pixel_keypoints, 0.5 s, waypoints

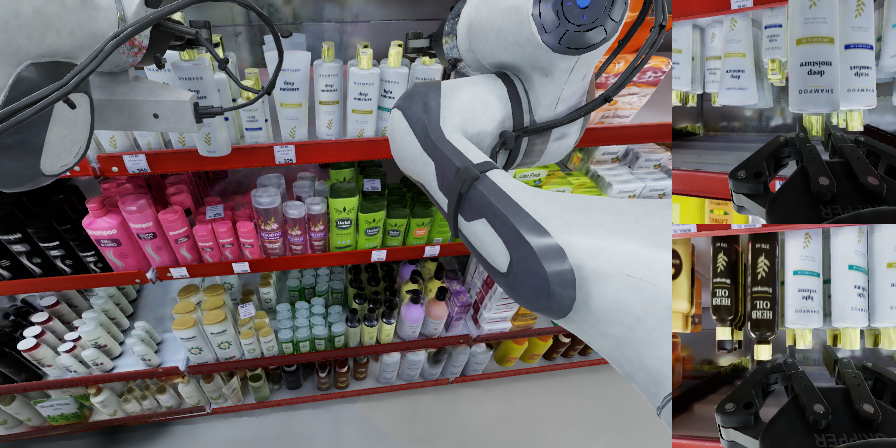R 163 -284 557, -2 -37 93, -100 1 -1, 38. L -206 -254 474, 7 -38 92, -100 -5 5, 21. Camera 982, 0 -74 -67

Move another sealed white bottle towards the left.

R614229593608240575576240575 L300208500345227499360228501
